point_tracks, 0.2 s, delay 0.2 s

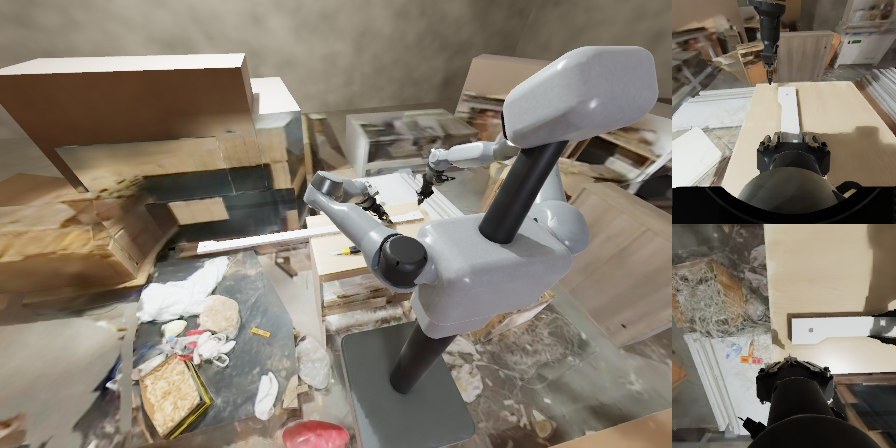R 457 -105 1347, -5 63 78, -98 13 -17, 2. L 285 -21 1278, 68 42 60, 21 67 -71, 44. Camera 867, 1 -73 -68
0: (425.8, 189.1, 1.253)
1: (420.3, 204.9, 1.348)
2: (416.7, 205.4, 1.345)
10: (377.0, 209.7, 1.206)
11: (392.6, 224.1, 1.255)
12: (388.0, 216.0, 1.300)

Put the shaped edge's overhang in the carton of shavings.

0: (426.6, 188.0, 1.252)
1: (421.0, 203.9, 1.347)
2: (417.7, 204.4, 1.343)
10: (377.0, 209.7, 1.206)
11: (391.0, 221.2, 1.271)
12: (389.6, 218.7, 1.285)
